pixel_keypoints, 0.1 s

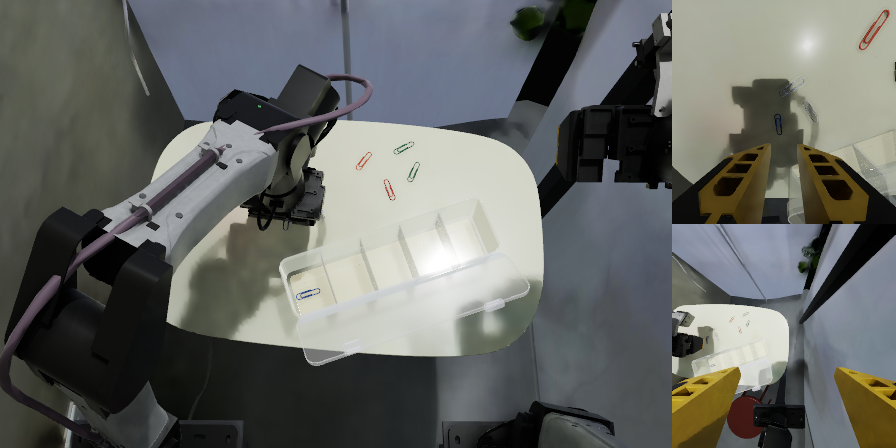R 273 -73 607, -1 -16 99, 100 0 1, 94. L -62 -20 857, 2 27 96, 99 14 -6, 25. Camera 853, -1 -33 -94

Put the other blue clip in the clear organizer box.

R861390500 L441429522467480519431475518
